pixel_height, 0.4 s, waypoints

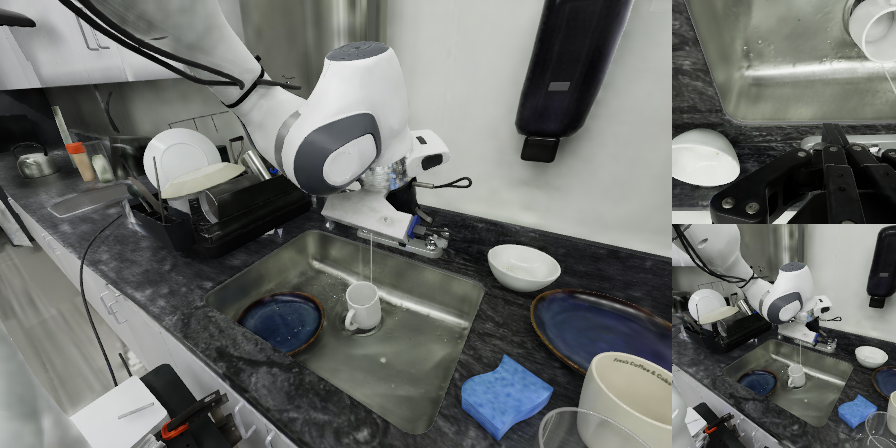R 114 293 488, 26 91 34, -78 -1 62, 0. Camera 452, -2 46 89, 100 5 0

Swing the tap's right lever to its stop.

R425236128507501493500
